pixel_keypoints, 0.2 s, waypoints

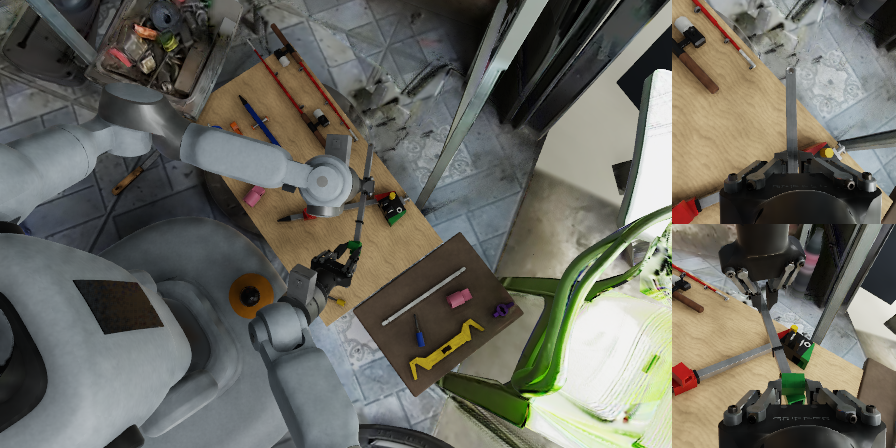R 39 49 1180, 48 -47 74, 87 37 -33, 24. L 64 -85 1220, 29 -4 96, 95 10 -28, 12. Camera 1424, 0 -21 -98

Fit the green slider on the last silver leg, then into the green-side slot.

R492570502515524498523530505 L514442500532444501524443498
